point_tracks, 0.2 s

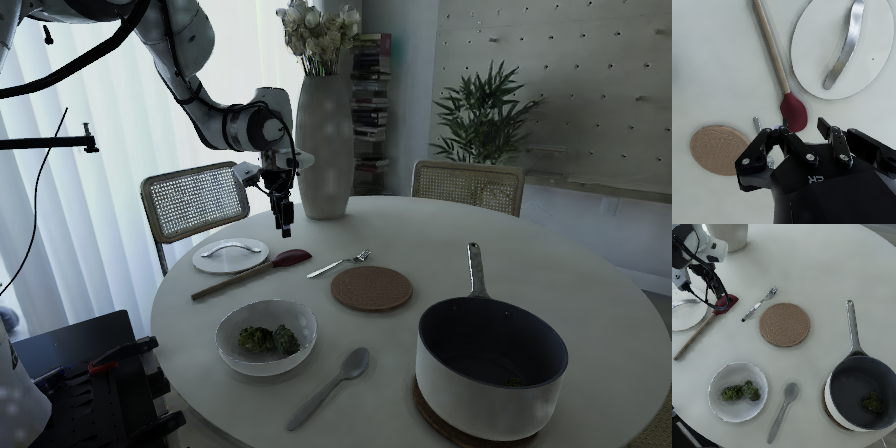R -137 16 1003, 2 93 38, -39 -34 86, 57. Camera 487, -1 -92 -39
0: (279.5, 185.2, 0.958)
1: (287.0, 235.5, 0.970)
2: (279.0, 225.0, 1.036)

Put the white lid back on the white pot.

0: (245.5, 181.6, 0.966)
1: (251.0, 231.7, 0.978)
2: (249.0, 220.9, 1.045)
